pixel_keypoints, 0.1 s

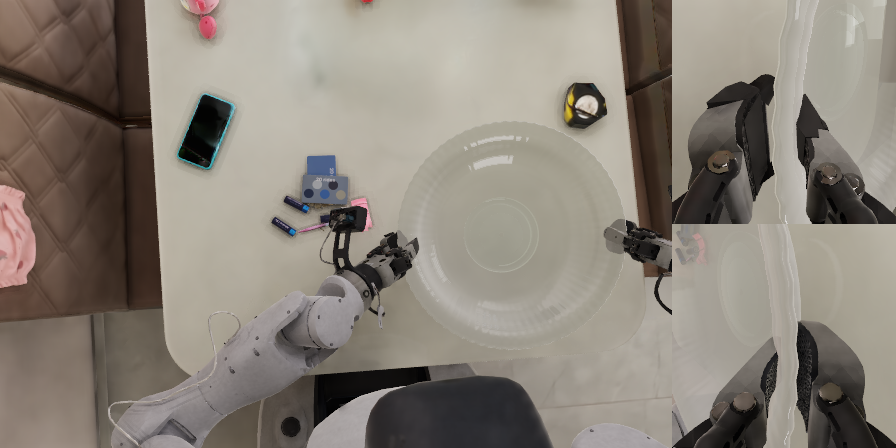R 469 15 1208, -73 -35 58, 63 -3 78, 6. L 128 37 1209, 65 -45 61, 65 -9 -75, 8. Camera 1322, 0 -7 -100

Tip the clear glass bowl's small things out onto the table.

R847560510776524514779524510 L540590508587540511579542506
